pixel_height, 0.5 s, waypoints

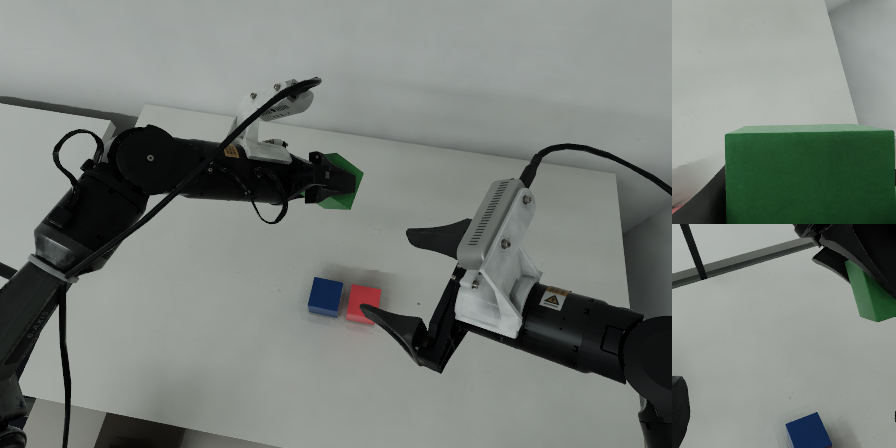R 64 412 130, -76 48 44, 54 8 84, 88. L -6 456 262, 77 59 24, 64 -68 -36, 48. Camera 749, 0 91 41, 100 0 0

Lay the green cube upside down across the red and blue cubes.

R434309457510510552501 L363223427449497439458
